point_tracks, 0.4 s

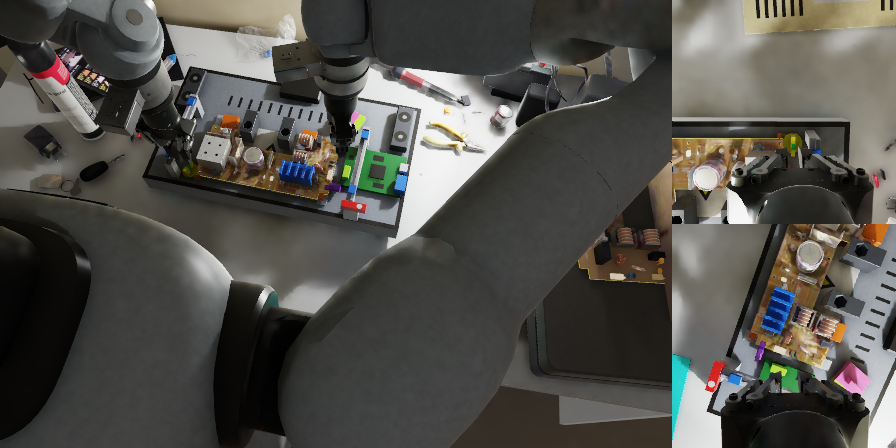R 6 -127 859, 0 40 92, -14 -91 39, 18. L -262 -111 877, 0 40 92, -98 -20 9, 14. Camera 865, 0 -40 -92
0: (340.5, 105.5, 0.749)
1: (341.3, 158.7, 0.852)
2: (338.1, 139.4, 0.867)
10: (162.6, 119.2, 0.767)
11: (175.2, 158.0, 0.879)
12: (193.8, 161.6, 0.876)

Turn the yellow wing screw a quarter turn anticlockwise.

0: (337.7, 118.8, 0.739)
1: (336.5, 171.0, 0.841)
2: (337.6, 150.9, 0.857)
10: (162.6, 119.0, 0.767)
11: (175.2, 157.8, 0.879)
12: (193.8, 161.5, 0.876)
